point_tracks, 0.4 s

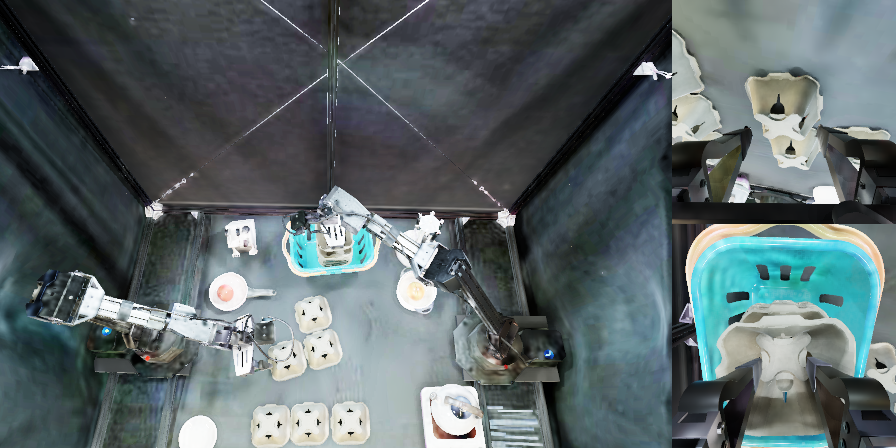R -5 35 1203, 0 45 89, 13 89 -44, 41. L -183 348 1129, 55 43 72, -11 -81 58, 60. Camera 1254, 2 -44 -90
0: (334.0, 216.7, 1.096)
1: (332.7, 226.7, 1.217)
2: (335.5, 245.6, 1.190)
10: (236.6, 342.5, 1.043)
11: (268.0, 338.4, 1.153)
12: (268.7, 367.6, 1.106)

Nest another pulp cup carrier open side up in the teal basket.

0: (333.2, 224.5, 1.137)
1: (331.8, 230.7, 1.262)
2: (335.3, 255.2, 1.226)
10: (271.0, 346.2, 1.024)
11: (277.3, 340.1, 1.149)
12: (283.9, 369.6, 1.113)
